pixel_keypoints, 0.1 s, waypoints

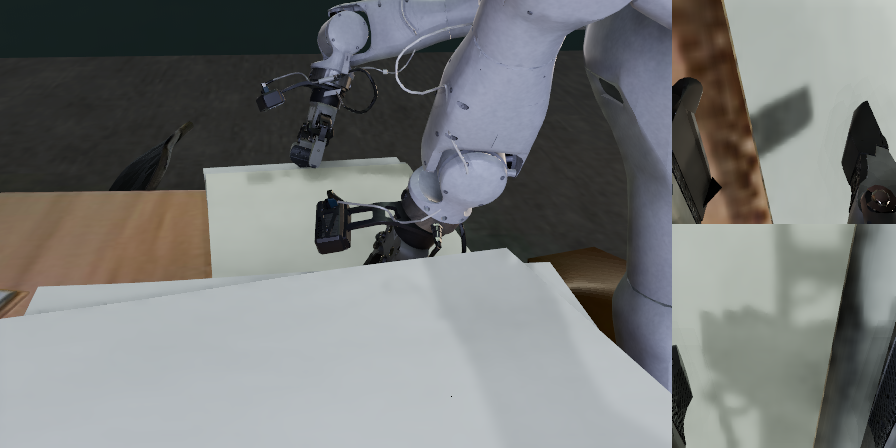R -51 -107 1570, -26 97 -2, -26 -5 96, 86. L 47 80 1114, -42 64 65, 0 -71 71, 60. Camera 579, 0 -92 -39

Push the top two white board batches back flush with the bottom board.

R489322494479415495466417492 L581505500535561498537626501
